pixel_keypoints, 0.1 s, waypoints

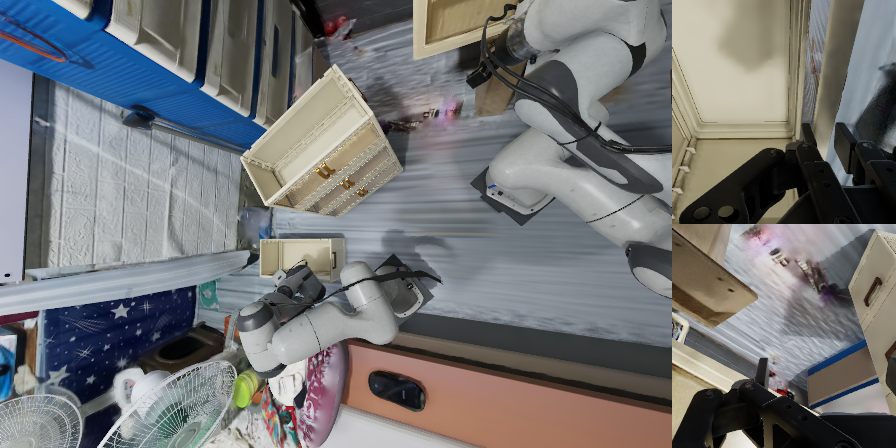R 372 -401 611, 6 -29 95, -66 71 26, 88. L -233 302 1333, -7 5 100, 1 100 -5, 21. Camera 1372, -39 -5 -92

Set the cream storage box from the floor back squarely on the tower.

L455587507458589506458573506
